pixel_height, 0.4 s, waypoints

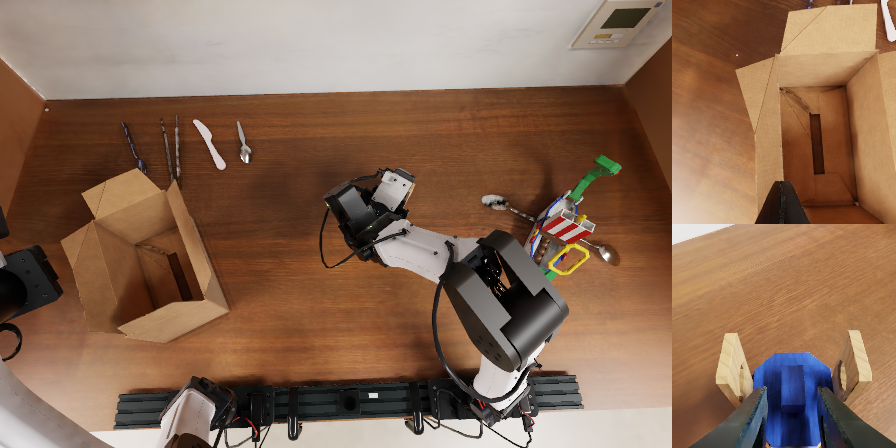R 133 713 354, 47 48 74, 84 0 -54, 26. L -392 468 120, -24 82 52, 91 0 42, 0. Camera 793, 0 93 36, 100 0 0

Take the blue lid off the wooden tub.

R398189076499500499499 L040268325500500500500
